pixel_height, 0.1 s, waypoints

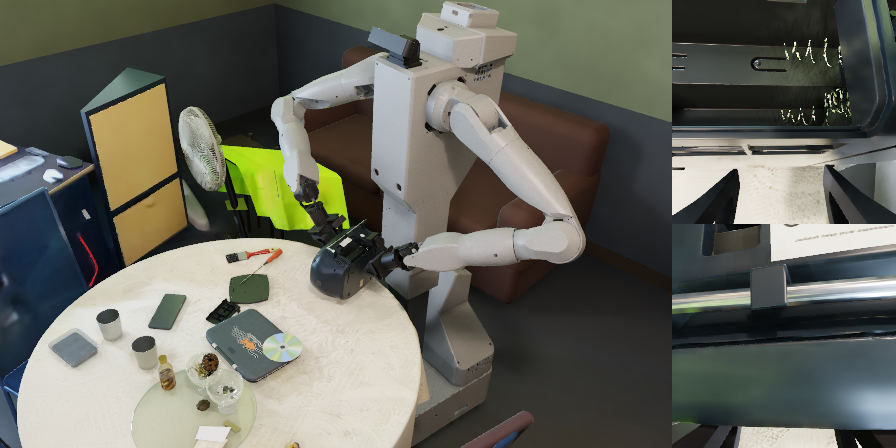R -1 1213 1655, 48 86 -19, -64 20 -74, 53. L 117 1242 1566, -56 63 54, 64 -9 77, 51. Camera 1364, 0 56 83, 100 0 0

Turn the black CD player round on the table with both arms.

R339243156499499499499 L369263131501500500501
